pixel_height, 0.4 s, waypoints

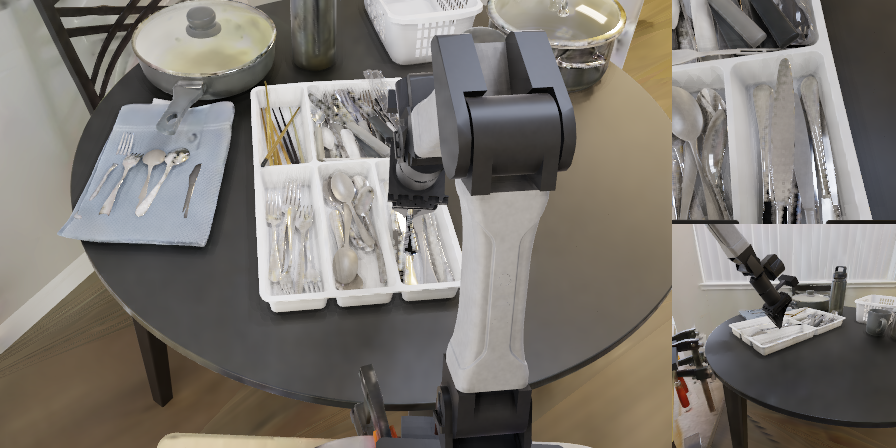R 106 742 755, 0 80 59, 100 3 -4, 8. Camera 819, 0 71 70, 100 0 0

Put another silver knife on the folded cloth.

R410197099504500500492
